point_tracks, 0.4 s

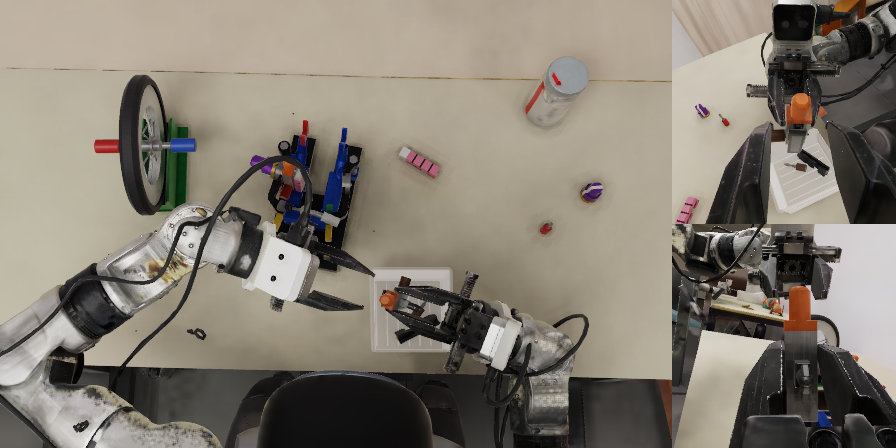R 67 81 773, -92 -33 -19, 34 -94 -2, 18. L 21 66 737, 91 32 27, -33 94 2, 28. Camera 938, 0 -25 -97
0: (502.7, 337.5, 0.796)
1: (394.3, 319.5, 0.773)
2: (406.8, 285.3, 0.772)
10: (242.7, 253.3, 0.704)
11: (349.4, 313.3, 0.737)
12: (365.5, 267.5, 0.736)

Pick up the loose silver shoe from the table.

0: (502.7, 337.4, 0.795)
1: (397.4, 311.2, 0.772)
2: (404.0, 293.1, 0.772)
10: (253.3, 257.5, 0.704)
11: (359.0, 316.9, 0.739)
12: (375.2, 270.2, 0.738)
